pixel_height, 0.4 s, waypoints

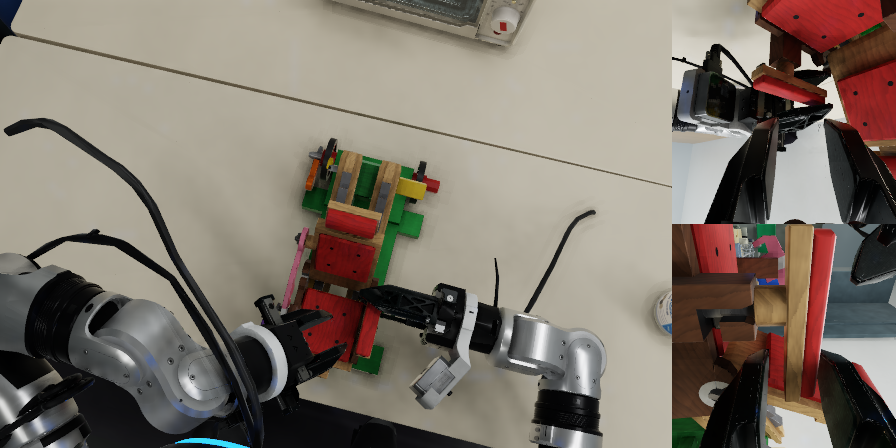R 35 655 98, -96 -1 27, 1 -100 1, 25. L -5 611 57, 62 71 32, -46 1 89, 26. Camera 808, 0 97 26, 100 0 0

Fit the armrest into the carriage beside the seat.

R383297156502501501501 L328330203497497497501
